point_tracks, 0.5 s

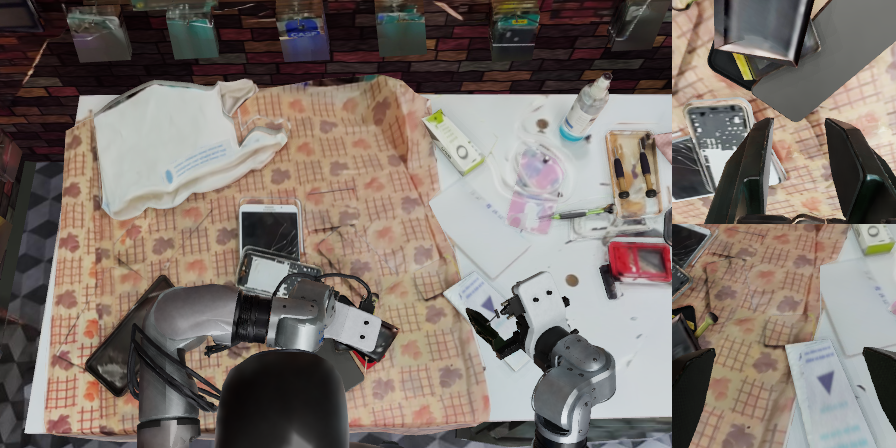R 226 107 881, -41 -40 82, 89 -38 26, 82. L -27 159 955, 3 35 94, -29 90 -33, 30. Camera 1027, 0 -40 -92
0: (558.3, 349.0, 0.782)
1: (467.6, 315.8, 0.867)
2: (527.5, 285.9, 0.894)
10: (313.3, 311.3, 0.843)
11: (313.2, 344.9, 0.947)
12: (323.1, 313.4, 0.964)

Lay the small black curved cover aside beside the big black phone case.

0: (574.7, 347.3, 0.782)
1: (482.4, 313.8, 0.866)
2: (542.0, 283.7, 0.893)
10: (368.8, 313.6, 0.838)
11: (351.5, 356.7, 0.939)
12: (381.0, 299.1, 0.965)
